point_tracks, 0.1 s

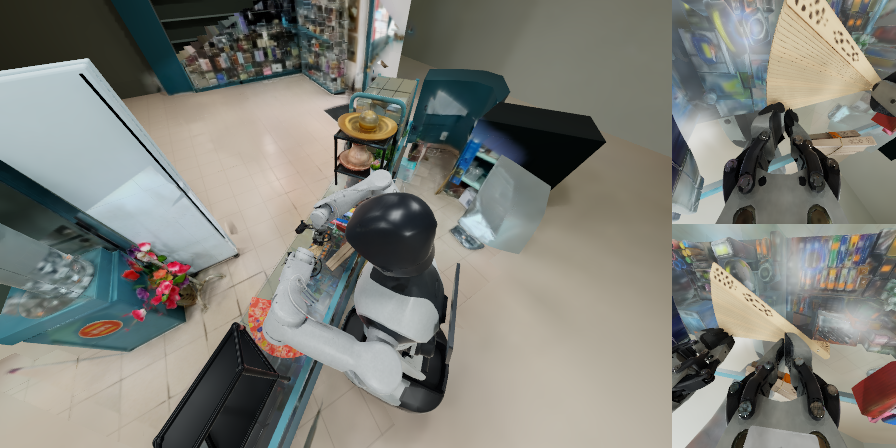R -104 116 1162, -16 68 72, 39 -62 68, 0. L -123 228 1110, 9 29 95, 39 -89 23, 0. Camera 1041, -1 -60 -80
0: (319.8, 230.6, 1.076)
1: (316.8, 245.7, 1.155)
2: (318.4, 243.3, 1.169)
10: (308.5, 263.8, 0.996)
11: (314.1, 264.3, 1.112)
12: (312.6, 267.8, 1.108)

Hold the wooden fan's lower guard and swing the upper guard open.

0: (319.7, 230.6, 1.076)
1: (316.8, 245.7, 1.155)
2: (318.4, 243.2, 1.169)
10: (308.6, 264.1, 0.999)
11: (314.2, 264.5, 1.116)
12: (312.7, 268.0, 1.111)
